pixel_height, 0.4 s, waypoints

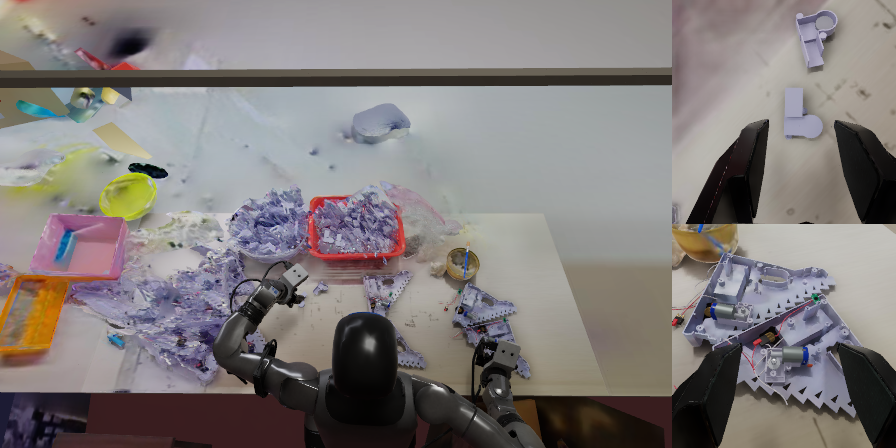R 418 1015 263, 31 46 83, 94 -1 -34, 58. L -126 1039 418, 35 88 30, 68 -2 -74, 40. Camera 1102, -1 84 54, 100 1 0

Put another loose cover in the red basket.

R495344087500500500502 L303296014500501500501
